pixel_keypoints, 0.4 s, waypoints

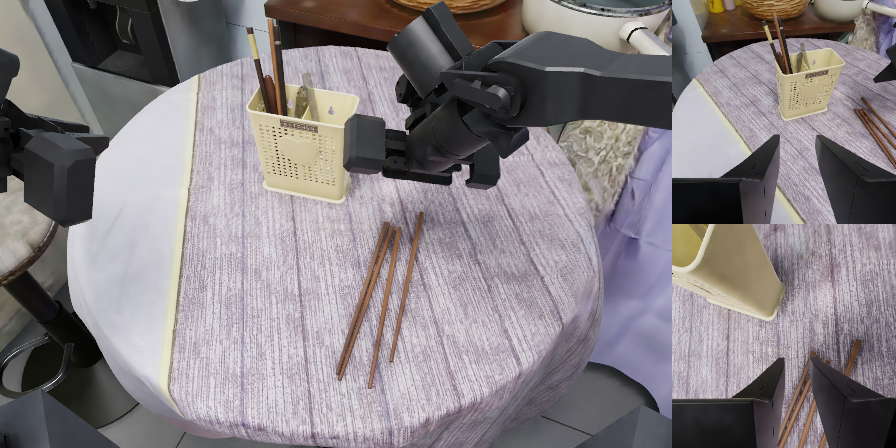R 80 -66 599, -29 19 94, 96 9 27, 16. L -231 -79 430, 46 -25 85, 84 42 -33, 24. Camera 550, 1 -64 -77

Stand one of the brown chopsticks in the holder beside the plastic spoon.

R598393601571488565593495541 L118395500270386499235359502
